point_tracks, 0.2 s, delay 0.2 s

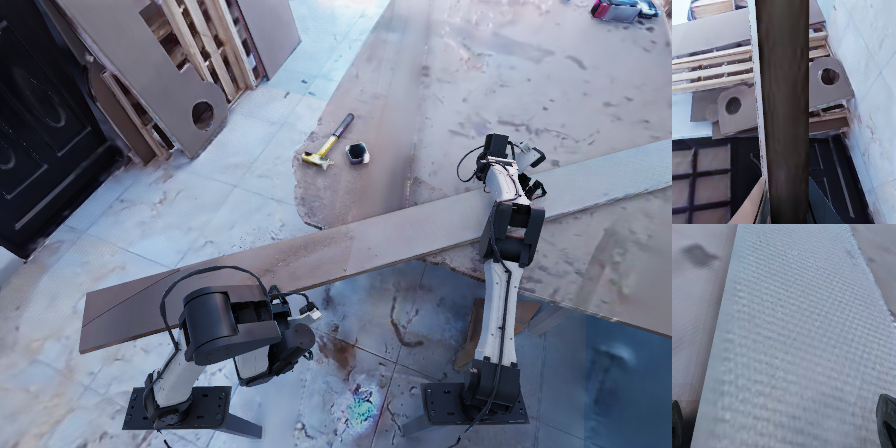R 567 -118 1044, 89 13 44, 28 61 -74, 98. L -151 169 884, -18 -71 68, 4 69 72, 16. Camera 837, -1 -55 -83
0: (501.8, 175.9, 0.991)
1: (516.5, 173.5, 1.088)
2: (544.2, 194.6, 1.000)
10: (278.4, 337.0, 0.802)
11: (276.2, 296.2, 0.897)
12: (273.9, 288.2, 0.871)

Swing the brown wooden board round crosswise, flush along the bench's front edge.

0: (505.9, 174.1, 0.991)
1: (520.7, 170.7, 1.086)
2: (548.5, 192.2, 1.000)
10: (278.7, 336.9, 0.801)
11: (276.6, 295.1, 0.894)
12: (274.8, 288.7, 0.872)
